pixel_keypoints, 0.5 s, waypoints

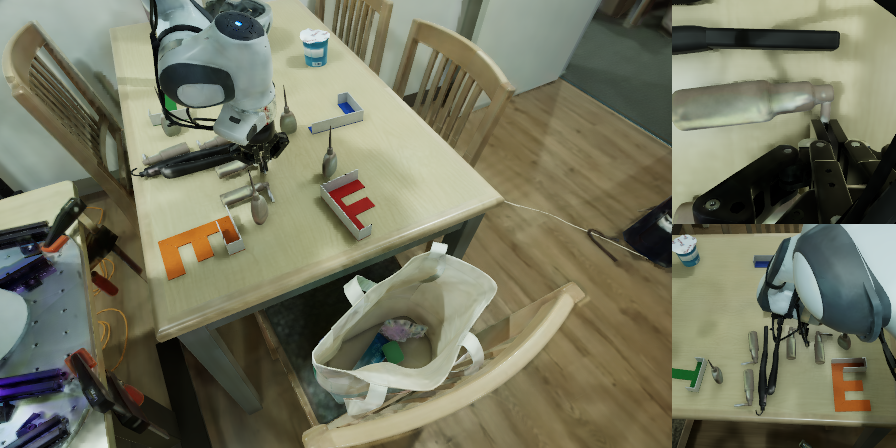R -170 -136 827, -8 46 88, 93 -29 23, 7. Camera 584, 0 -63 -78

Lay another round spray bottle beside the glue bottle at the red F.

R431315428431386428437379433
